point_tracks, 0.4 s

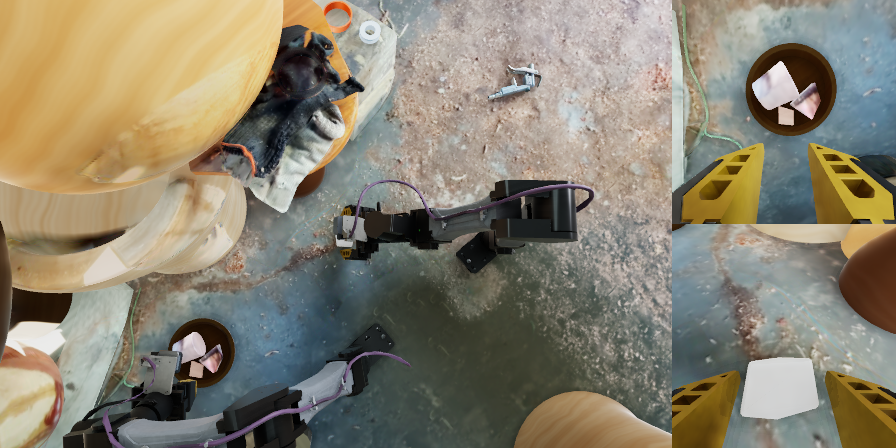R 21 25 982, -75 7 66, 2 -99 12, 78. L -339 341 829, 3 -7 100, 100 5 -3, 39. Camera 994, 0 -15 -99
0: (383.7, 231.1, 0.903)
1: (344.2, 253.2, 0.976)
2: (344.8, 214.5, 0.988)
10: (148.5, 415.4, 0.709)
11: (190.9, 384.6, 0.828)
12: (163.5, 382.9, 0.829)

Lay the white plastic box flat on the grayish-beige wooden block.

0: (382.3, 231.9, 0.910)
1: (343.7, 247.2, 0.986)
2: (343.6, 222.6, 0.993)
10: (148.4, 415.4, 0.709)
11: (191.2, 384.6, 0.828)
12: (163.4, 382.9, 0.829)
